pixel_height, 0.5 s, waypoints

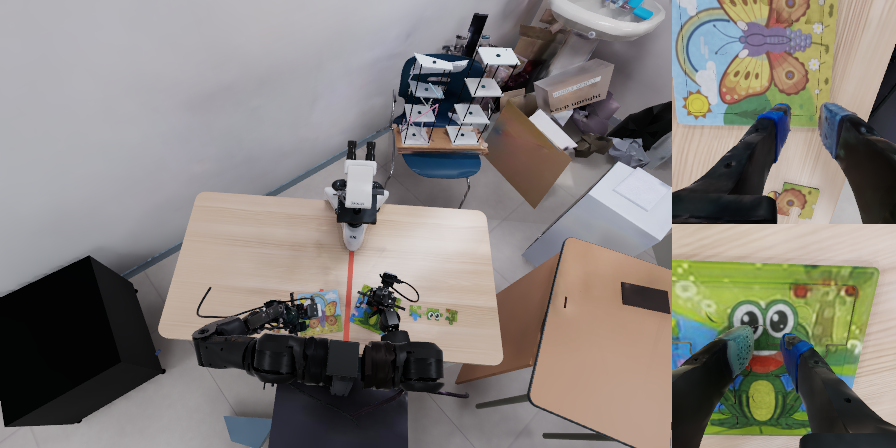R 168 1298 354, 8 98 20, 93 -1 -36, 21. L -91 1246 272, 41 91 6, 16 -1 -99, 19. Camera 1319, 1 89 46, 100 -1 0

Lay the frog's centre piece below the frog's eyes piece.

R379302021500500501499 L307321074501500500501
